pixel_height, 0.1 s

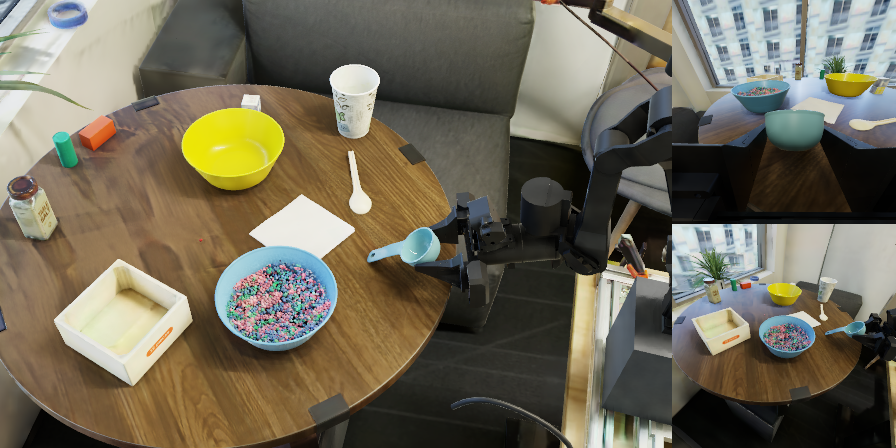R 127 860 705, -99 15 1, 2 7 100, 56. Camera 928, 0 75 66, 100 0 0

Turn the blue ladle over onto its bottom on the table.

R423258055500500496495
